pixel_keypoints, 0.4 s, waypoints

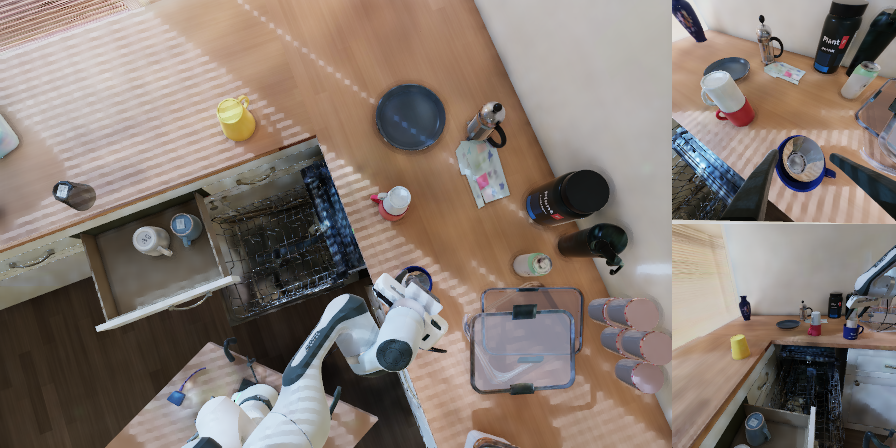R 219 162 1178, 31 -27 91, 78 63 -8, 77. Camera 1333, 0 -13 -99

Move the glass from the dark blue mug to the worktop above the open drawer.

R572618530567574527592604527
